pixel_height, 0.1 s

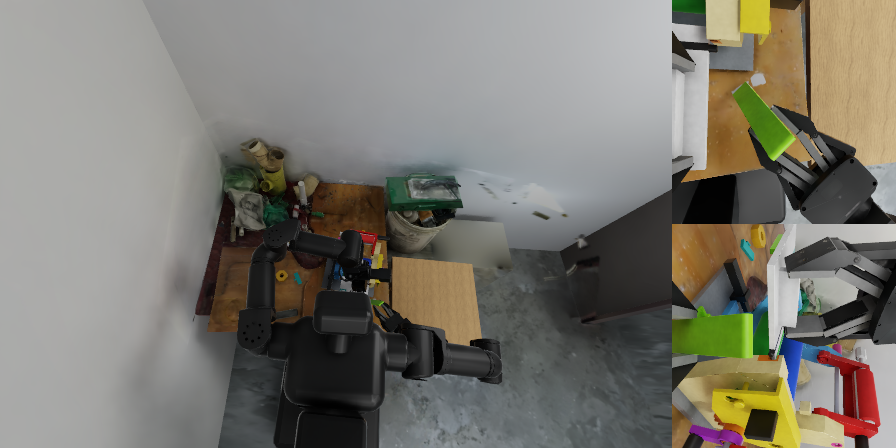R 213 1313 286, -59 16 79, 80 1 60, 25. L 141 1241 327, 23 94 -24, -17 -21 -96, 60. Camera 1424, 2 88 47, 100 -2 0

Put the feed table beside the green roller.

R378306111500500500483 L363291183500499500483
